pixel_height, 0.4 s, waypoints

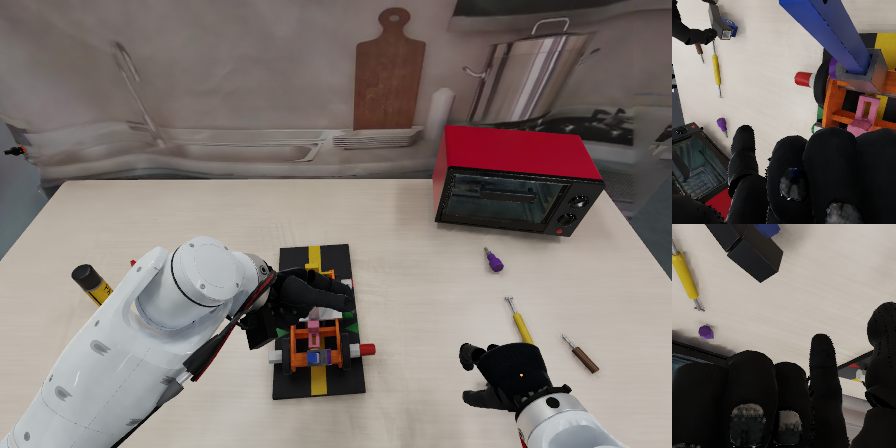R 206 601 213, -47 88 10, -24 -1 -97, 31, tips -9 -133 194, -1 -177 190, -4 -127 90, 6 -125 86, 10 -127 69. L 0 495 273, 88 27 -39, 3 79 61, 59, tips -47 121 192, -38 192 188, -11 134 94, -1 132 79, 10 126 67. Camera 699, -1 73 68, 100 2 0

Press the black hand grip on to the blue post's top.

R518389076483521454503t501499500i500501500m500500500l500500500 L342315204500500500502t501500500i501499500m500500500
